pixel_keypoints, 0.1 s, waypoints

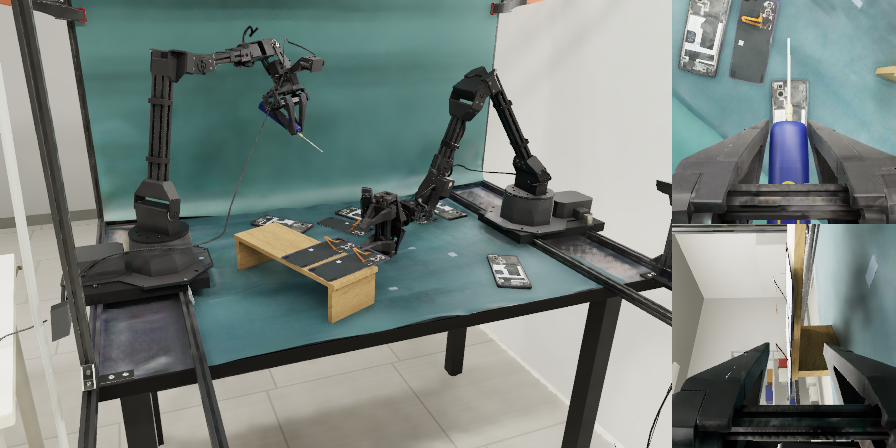R 57 25 1225, -74 28 -61, 2 92 39, 42. L -101 -244 1408, 33 93 16, -43 30 -85, 27. Camera 553, 1 -93 -36

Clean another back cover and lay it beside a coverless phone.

R559493500523496501522530498 L445290499459358508463357492
